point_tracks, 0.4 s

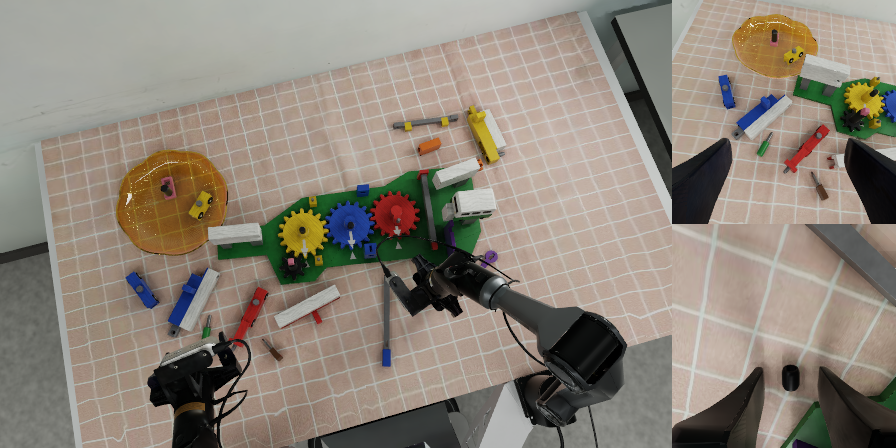R 204 145 1165, -2 26 96, -57 -80 20, 40. L -233 214 905, -18 -49 85, 93 -36 -1, 89. Camera 1180, 0 -26 -97
0: (441.6, 282.3, 1.049)
1: (438.4, 302.5, 1.158)
2: (421.6, 279.7, 1.171)
10: (193.9, 406.9, 0.803)
11: (227.5, 339.8, 0.904)
12: (167.3, 362.9, 0.906)

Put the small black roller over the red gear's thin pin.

0: (442.5, 281.7, 1.039)
1: (433.6, 294.6, 1.153)
2: (428.0, 286.9, 1.157)
10: (194.0, 406.8, 0.802)
11: (227.8, 339.6, 0.904)
12: (167.2, 362.9, 0.906)
